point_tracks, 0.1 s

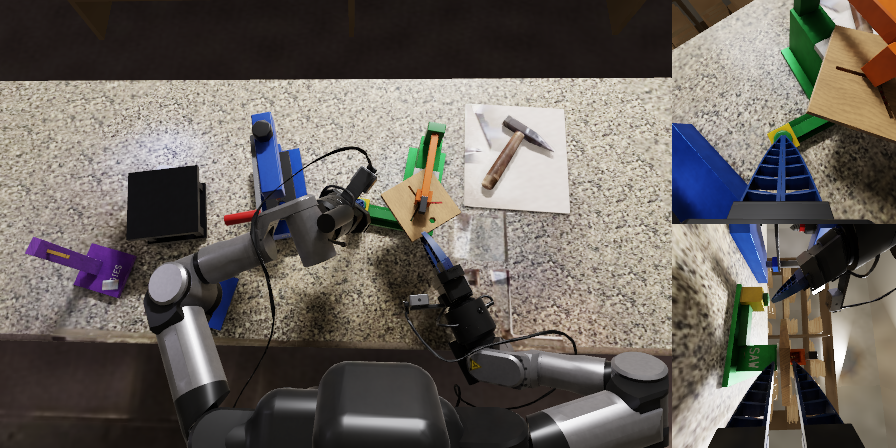R 204 33 1002, -44 -86 28, -4 -29 -96, 26. L 54 -47 1048, 39 -21 90, 79 58 -21, 0. Camera 1083, -4 -28 -96
0: (453.7, 286.2, 0.968)
1: (425.0, 241.1, 1.024)
2: (428.2, 235.8, 0.980)
10: (339.5, 213.3, 0.940)
11: (362.2, 206.4, 1.046)
12: (355.5, 201.6, 1.050)

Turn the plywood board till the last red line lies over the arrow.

0: (464.2, 280.1, 0.971)
1: (428.9, 238.9, 1.024)
2: (432.4, 233.5, 0.979)
10: (339.6, 213.3, 0.940)
11: (362.2, 206.4, 1.046)
12: (355.4, 201.6, 1.050)
